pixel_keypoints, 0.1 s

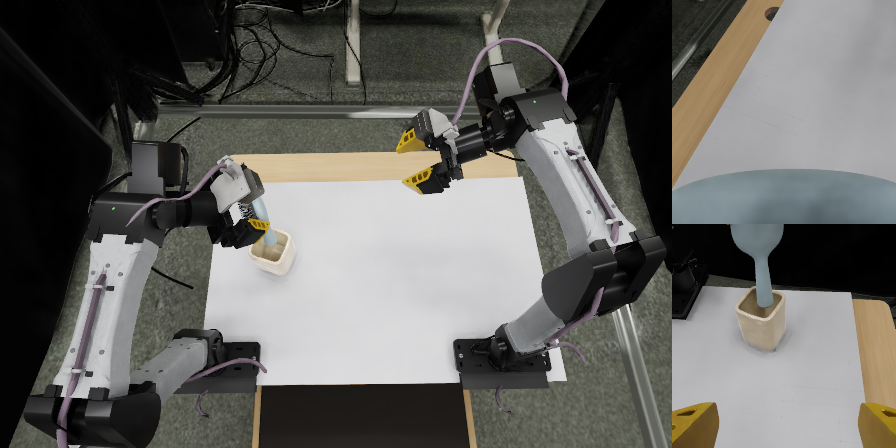R 125 -105 683, -88 26 39, -11 -92 37, 60. L -143 -30 688, 70 -6 71, 40 86 -32, 70. Camera 900, -1 -37 -93

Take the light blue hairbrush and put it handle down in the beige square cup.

R638378500574444498566382501 L370486542433502555423470536
